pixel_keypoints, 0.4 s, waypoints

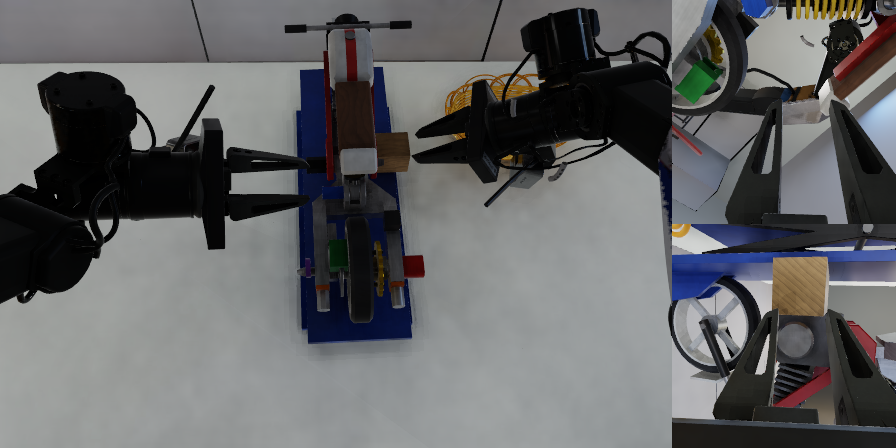R 105 -93 707, -82 13 55, -16 88 -44, 31. L -39 -39 557, 97 -4 24, 5 -93 -37, 31. Camera 684, 0 -45 -89

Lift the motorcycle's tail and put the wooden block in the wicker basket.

R691347499592358498588406501 L340397527472345474473409519
